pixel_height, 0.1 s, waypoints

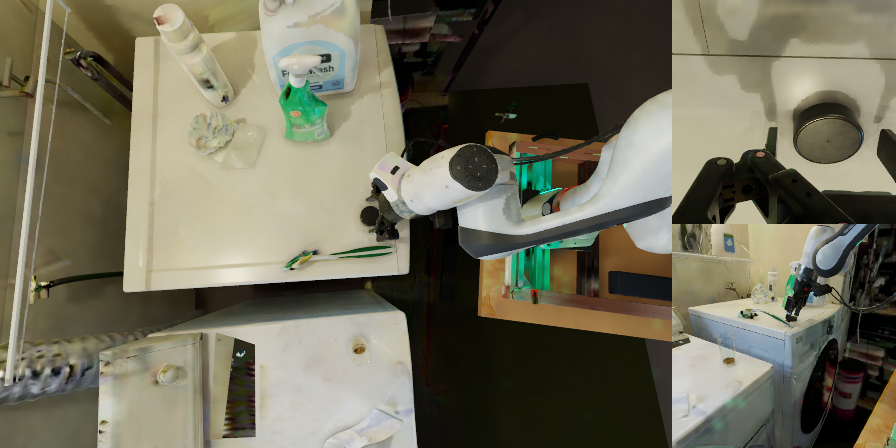R 85 736 147, -30 95 -2, 6 0 -100, 74. Camera 836, 0 99 17, 100 0 0

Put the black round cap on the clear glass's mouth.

R371216099500500500439
